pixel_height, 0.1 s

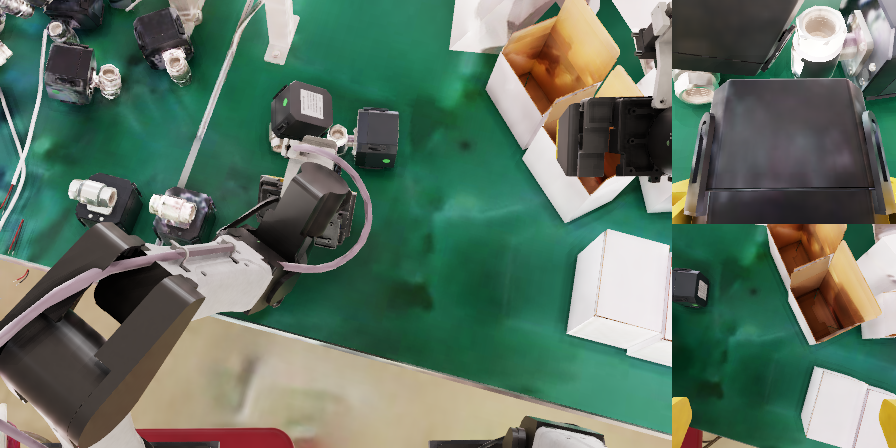R 277 534 292, 0 87 50, 100 -2 2, 94. L -17 831 367, 15 68 72, 98 -1 -20, 66. Camera 864, 2 93 36, 100 -2 0

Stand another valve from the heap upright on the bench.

R634137329500500500501 L312174082503499498484
